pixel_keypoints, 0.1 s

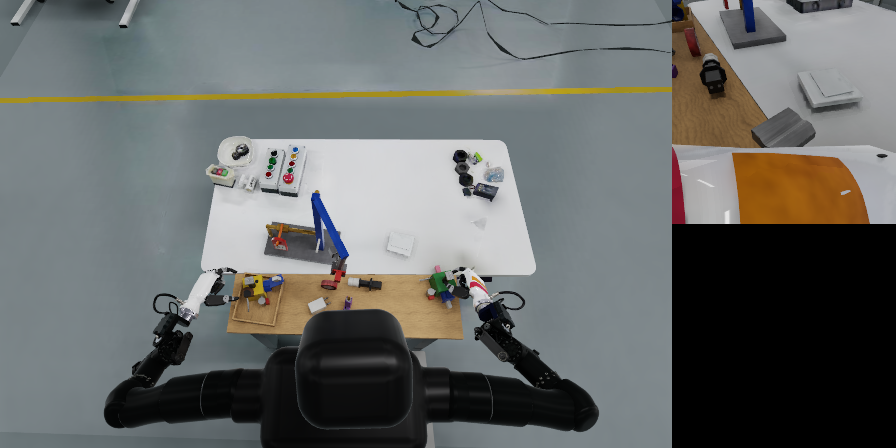R 363 179 1191, -79 -22 58, 50 -78 38, 19, tips -70 114 181, -80 164 200, -69 120 144, -87 119 134, -108 124 126. L -324 199 1173, 93 4 36, -14 -88 45, 77, tips -1 123 175, -1 219 179, 17 144 132, 32 153 122, 53 161 116. Camera 1237, -1 -44 -90

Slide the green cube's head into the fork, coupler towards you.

R648598491609585494611576489t500500500i500499500 L360593500400569502400616498t500501500i500499500
